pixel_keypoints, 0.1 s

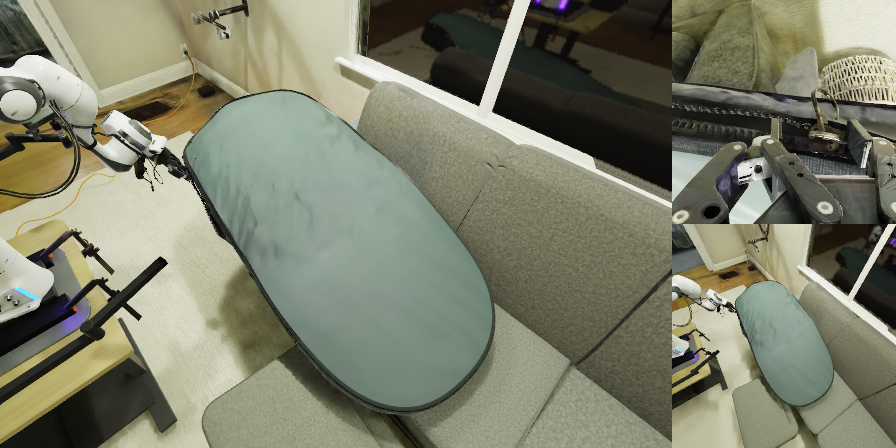R -619 -206 1439, 45 46 77, -43 -64 63, 55. Camera 1233, 0 -65 -76

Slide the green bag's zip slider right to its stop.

R333413488359446492356432487
